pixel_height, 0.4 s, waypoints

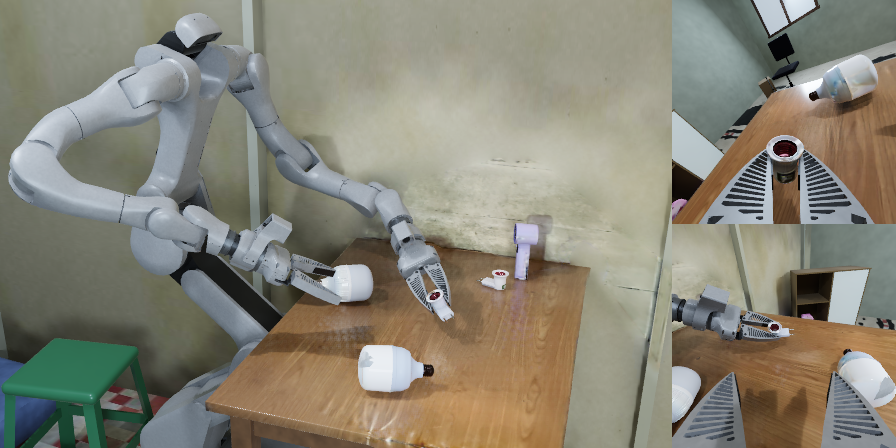R -6 722 1575, 88 46 11, 10 6 -99, 119. L 239 792 1629, 29 42 -86, -89 46 -7, 35. Camera 885, 0 34 94, 100 0 0

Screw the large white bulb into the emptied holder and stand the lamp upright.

R328273171501495511501 L436301094495496517465
